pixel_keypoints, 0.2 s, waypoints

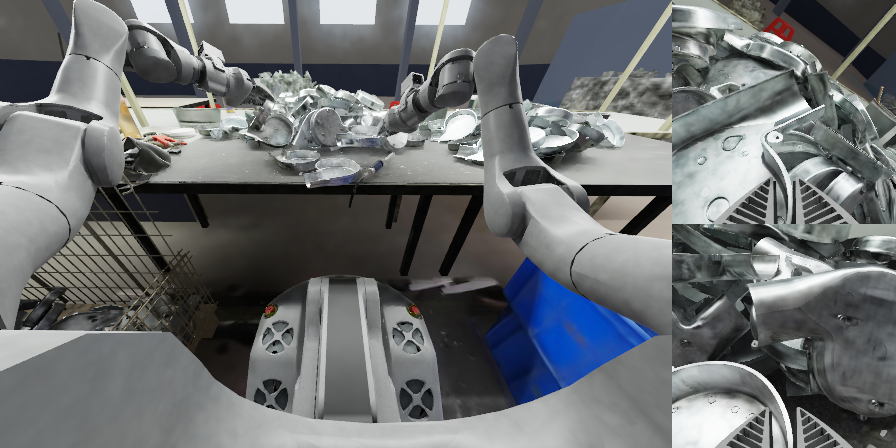R 165 -327 749, -24 -9 97, 97 5 24, 14. L -226 -424 708, 47 -22 85, 77 -36 -52, 11. Base. Camera 277, 1 -81 -59

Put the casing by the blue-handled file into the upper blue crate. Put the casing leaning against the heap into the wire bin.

R584347460559362465564364462 L380289439415300452412306445 B500500500
